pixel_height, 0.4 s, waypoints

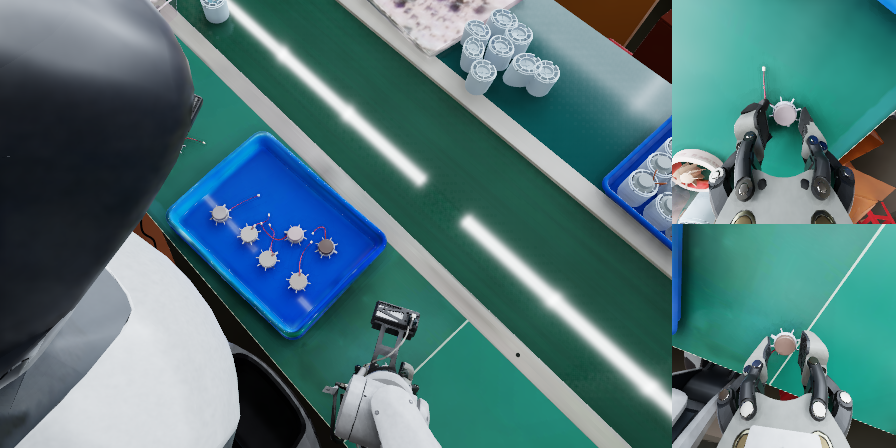R 83 928 108, 11 94 33, 95 -1 -30, 39. L -330 955 560, 34 94 -9, -29 2 -96, 37. Camera 967, 0 93 37, 100 0 0

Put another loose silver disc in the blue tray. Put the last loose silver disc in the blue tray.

R372333069502499500461 L172144011500500500463
